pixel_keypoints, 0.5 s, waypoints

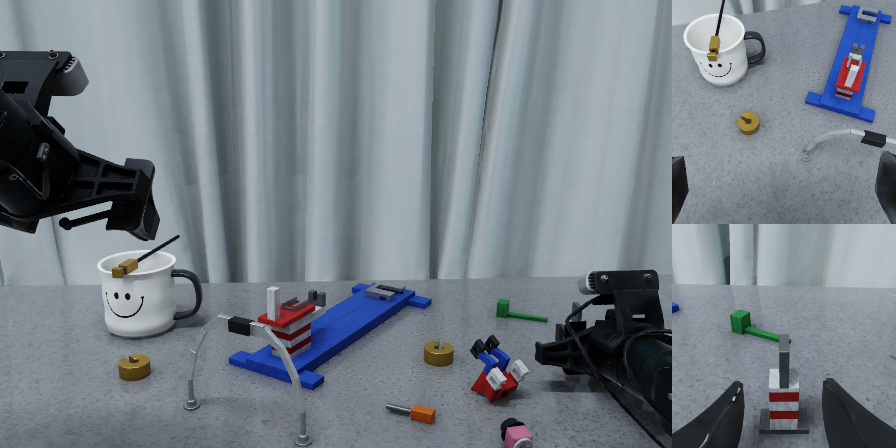R 282 123 816, -12 -10 99, 99 -3 12, 41. L -202 -4 580, 17 39 91, 98 5 -20, 100. Camera 369, 0 -96 -27

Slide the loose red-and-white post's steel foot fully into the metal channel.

R791697522715657520760653519 L167387500
